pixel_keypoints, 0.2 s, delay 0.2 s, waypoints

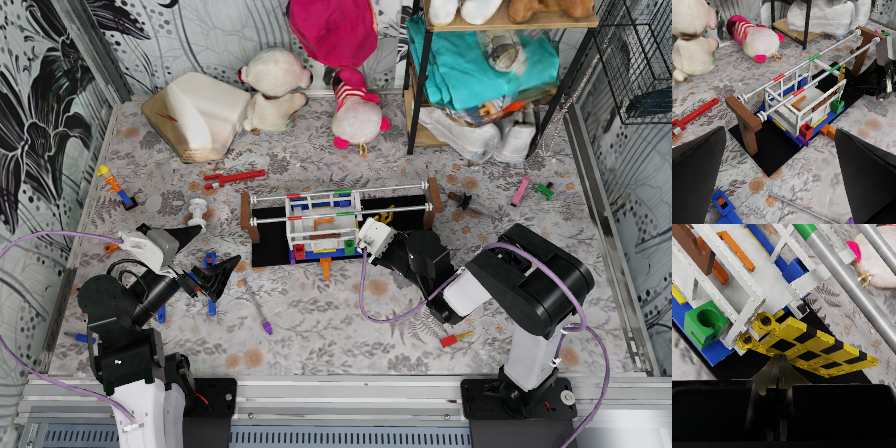R 81 21 1028, -62 -49 61, 55 -83 -10, 0. L -205 34 825, 62 -70 35, 78 54 -32, 89. Camera 963, -3 -49 -87

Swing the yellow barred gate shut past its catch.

R576537502527502488531490488 L326610500403558498356503501
